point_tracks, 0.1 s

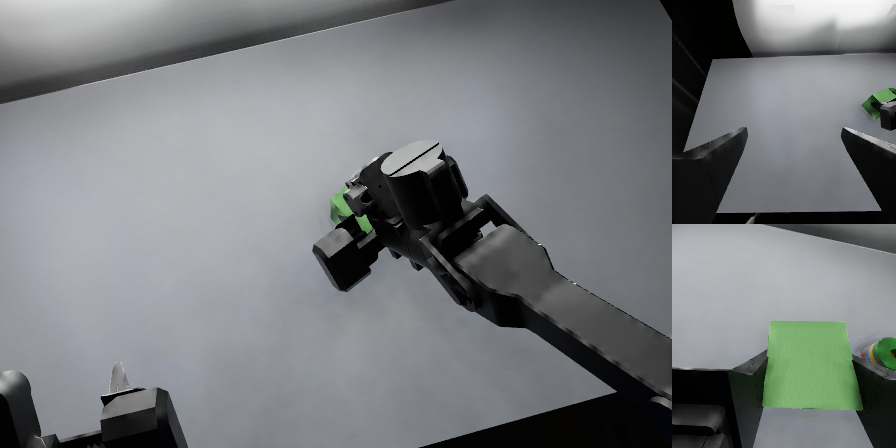R 32 -19 732, -44 -24 86, 78 -58 24, 49. L -206 124 450, -18 -43 88, 97 -21 10, 86. Camera 744, 0 -37 -93
0: (418.5, 233.4, 0.628)
1: (340.0, 224.4, 0.723)
2: (384.5, 191.5, 0.740)
10: (9.2, 535.9, 0.343)
11: (128.8, 375.3, 0.455)
12: (-17.4, 409.5, 0.444)

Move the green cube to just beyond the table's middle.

0: (391.2, 212.8, 0.642)
1: (331.8, 196.3, 0.742)
2: (349.3, 184.0, 0.749)
